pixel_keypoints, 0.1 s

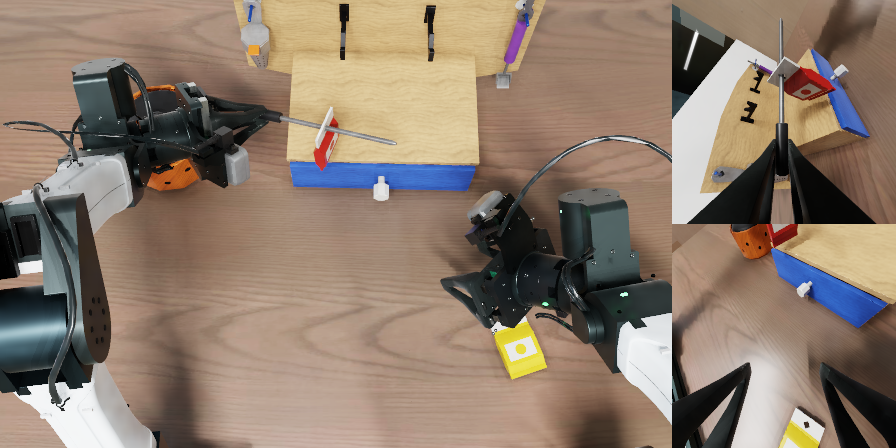R 156 50 841, -61 -10 79, 67 -59 45, 70. L -96 -132 869, 89 -28 35, 1 79 61, 13. Camera 915, -2 -35 -94

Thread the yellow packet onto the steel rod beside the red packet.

R725620481634625516690574495 L327375500423350496421329505
